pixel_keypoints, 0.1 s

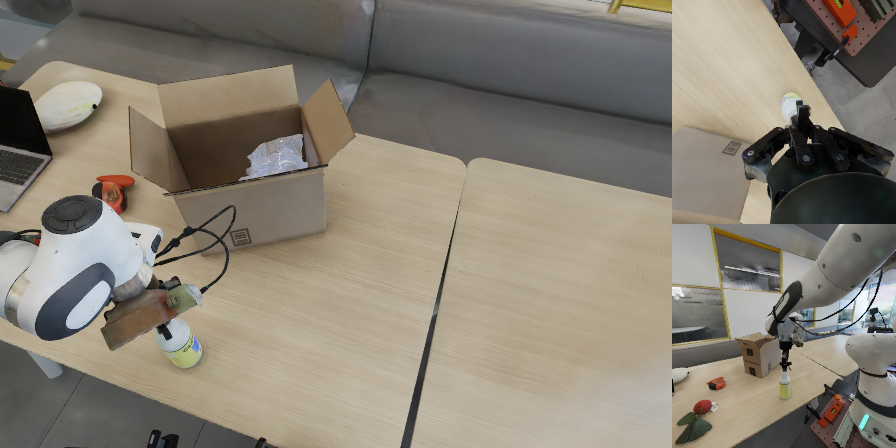R -332 175 853, -1 56 83, -84 45 -31, 21. Camera 1028, 0 -56 -83

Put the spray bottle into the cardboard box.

R293586467323625467312634474
